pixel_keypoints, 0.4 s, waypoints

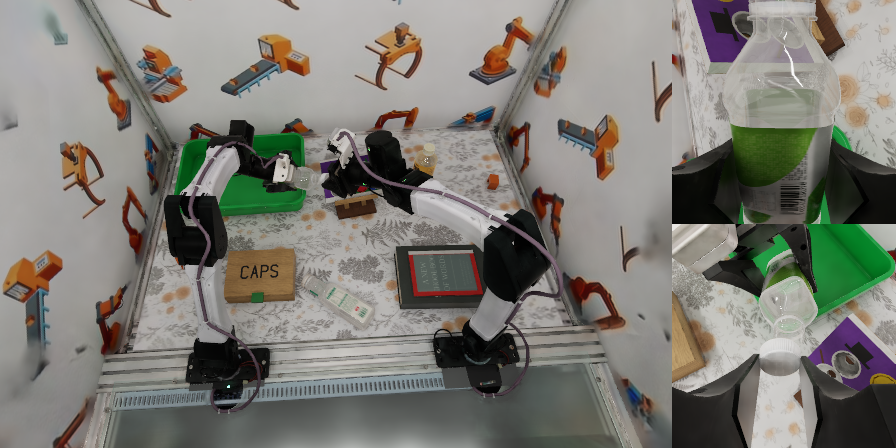R -18 -114 921, -82 -19 54, 46 -78 42, 31. L -114 -127 1031, 86 17 48, -17 98 -4, 55. Camera 950, -2 -52 -85

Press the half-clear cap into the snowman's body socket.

R536450501497435522510420513 L411413486451443494449411510
